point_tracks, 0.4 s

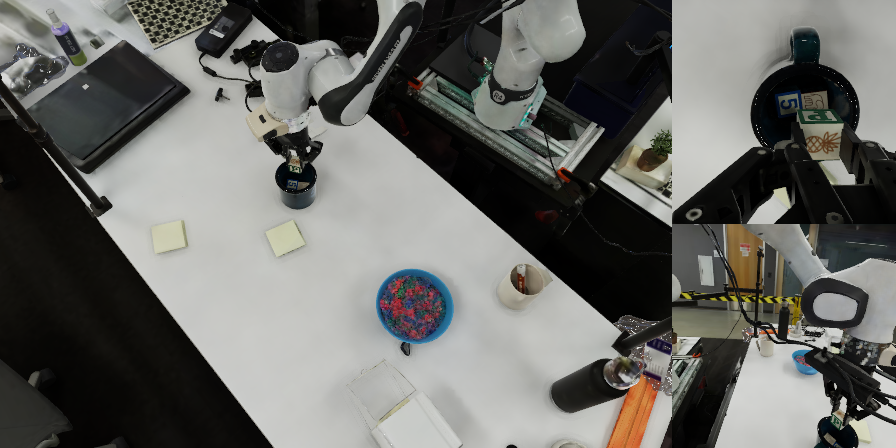R -97 -150 1246, 1 45 90, 97 23 -12, 30. Camera 1188, 0 -46 -89
0: (291.9, 131.7, 1.138)
1: (286.1, 159.6, 1.249)
2: (305.8, 164.1, 1.243)

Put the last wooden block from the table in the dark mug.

0: (290.8, 131.9, 1.140)
1: (290.8, 161.7, 1.248)
2: (298.8, 163.5, 1.246)
